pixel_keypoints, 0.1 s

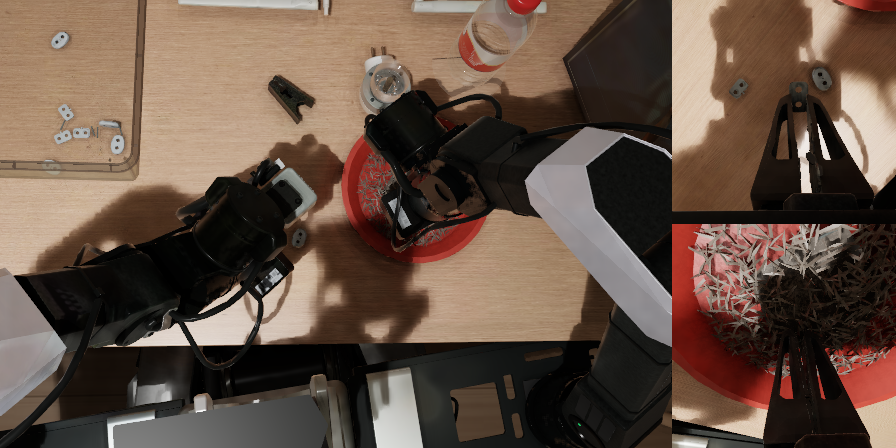R 95 -20 846, -9 11 99, 88 -46 13, 4. L -69 2 768, 33 -26 91, 67 74 -3, 8. Camera 850, 8 -11 -99

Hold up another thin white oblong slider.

R607448489575478491590467491 L382554500443515500429491500
